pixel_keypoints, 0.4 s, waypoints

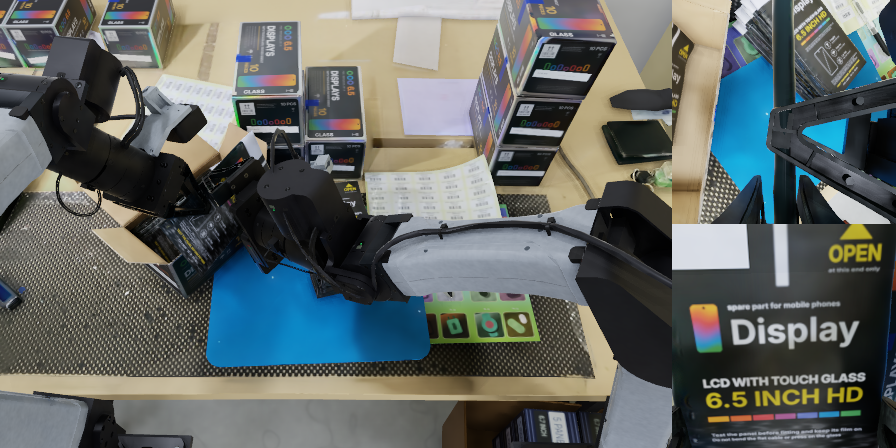R -136 -24 691, -70 -28 65, 32 69 65, 92. L -172 -25 661, 52 30 80, 79 18 -58, 19. Camera 731, 1 -57 -82

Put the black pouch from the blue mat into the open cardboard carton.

R454513501374426504411514499 L276414494365471503354466488
